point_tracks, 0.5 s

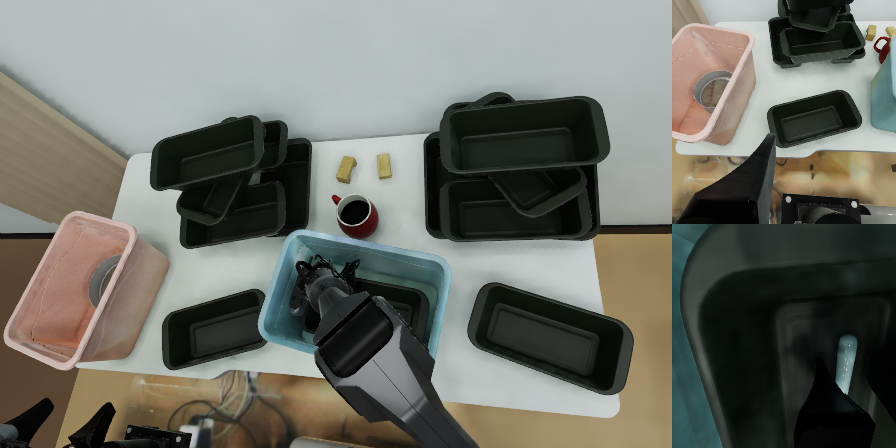R 27 172 885, 23 36 90, 28 -91 29, 35. L -374 267 596, 19 -47 86, 97 -3 -23, 100. Camera 880, -26 -36 -90
0: (335.7, 293.2, 0.776)
1: (345.2, 317.8, 0.877)
2: (352.2, 292.7, 0.893)
10: (0.0, 498.3, 0.493)
11: (109.5, 414.1, 0.582)
12: (40.2, 408.2, 0.610)

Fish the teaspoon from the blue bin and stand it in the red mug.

0: (336.2, 293.3, 0.778)
1: (347.8, 309.6, 0.884)
2: (350.4, 300.5, 0.889)
